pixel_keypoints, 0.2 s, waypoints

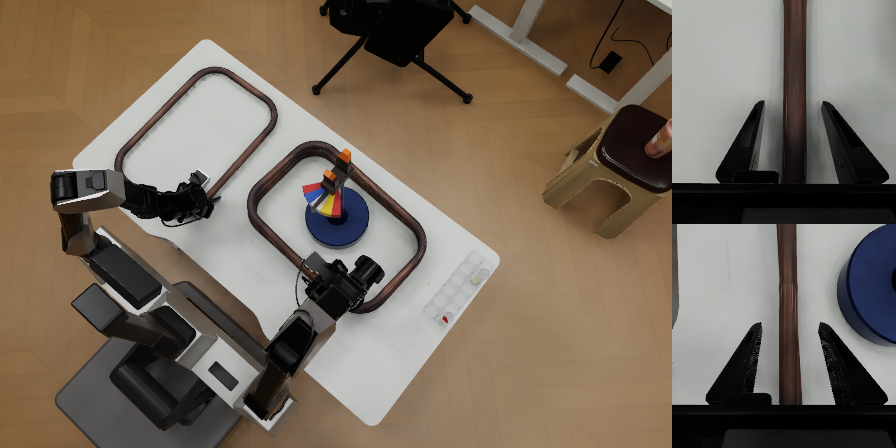R -59 123 1361, -51 -26 82, 70 -68 22, 51. L -363 -89 1519, 39 -33 86, 79 60 -13, 52. Camera 1435, 0 -31 -95

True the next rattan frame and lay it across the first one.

R501595500466587499488554501 L349473500386466500365442500
